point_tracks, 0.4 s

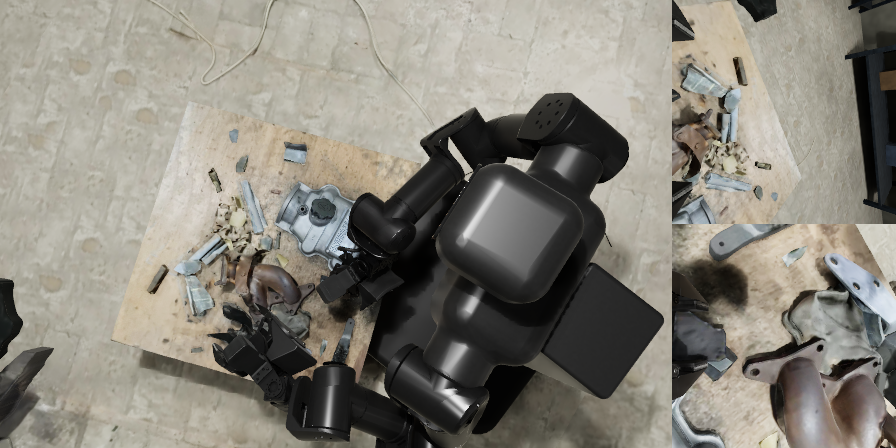R 9 151 1421, -39 36 85, -55 -83 10, 40. L -209 200 1184, -57 -51 64, 72 -69 9, 105. Camera 1472, 0 -10 -100
0: (360.4, 271.1, 1.319)
1: (346.4, 295.6, 1.418)
2: (333.0, 275.2, 1.424)
10: (262.7, 360.9, 1.107)
11: (256.1, 300.6, 1.189)
12: (211.5, 343.7, 1.178)

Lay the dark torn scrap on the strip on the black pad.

0: (352.4, 267.8, 1.326)
1: (335.9, 286.1, 1.428)
2: (330.9, 279.8, 1.429)
